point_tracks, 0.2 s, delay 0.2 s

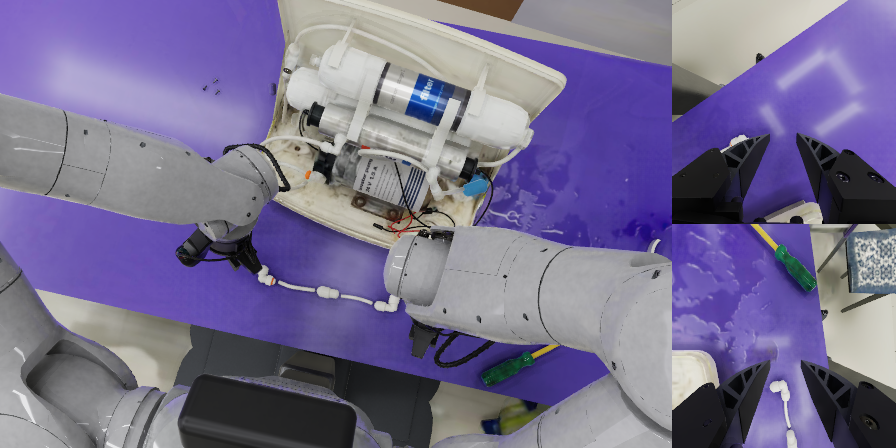R 143 143 858, 14 35 93, -35 89 -28, 40. L -178 35 885, -21 28 94, -64 -76 9, 46. Camera 945, 0 -17 -99
0: (429.0, 298.6, 0.747)
1: (433.9, 298.0, 0.866)
2: (422.1, 334.0, 0.850)
10: (226.6, 224.9, 0.773)
11: (212.1, 230.3, 0.888)
12: (237.6, 261.7, 0.882)

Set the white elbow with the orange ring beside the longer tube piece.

done
